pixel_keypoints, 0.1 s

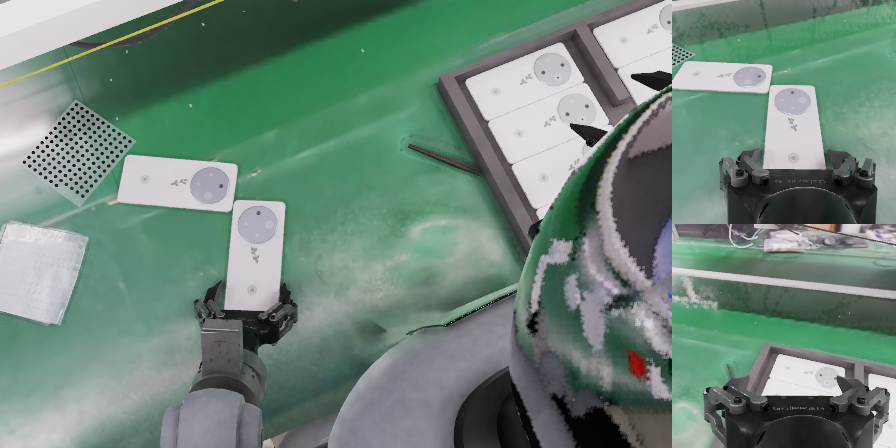R 317 -149 932, -52 -37 77, 77 -60 22, 102. L -111 80 1033, 3 -46 89, 100 4 -2, 83. Camera 1012, 0 -31 -95

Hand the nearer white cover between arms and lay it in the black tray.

L405671505454594505381590505
